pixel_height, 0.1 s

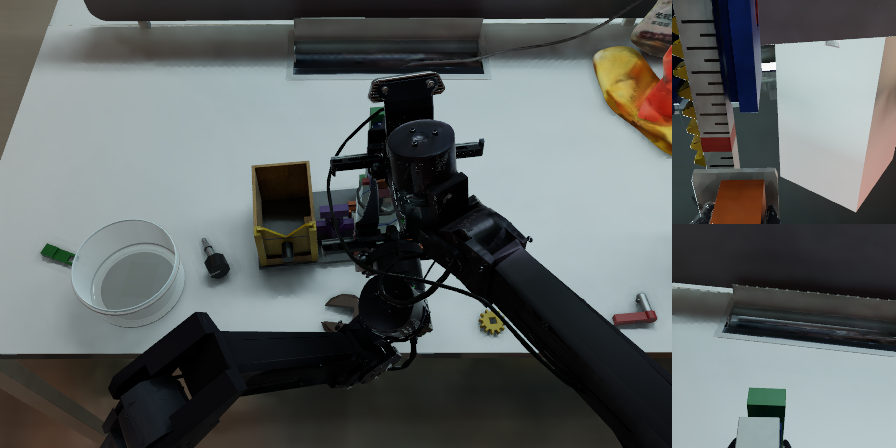R 68 565 481, -13 33 93, 99 1 13, 14. L 57 625 432, -12 -14 98, -99 0 -13, 16. Camera 852, 0 86 51, 100 0 0

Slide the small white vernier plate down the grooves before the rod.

R394124287500500500486 L387180224500503500484
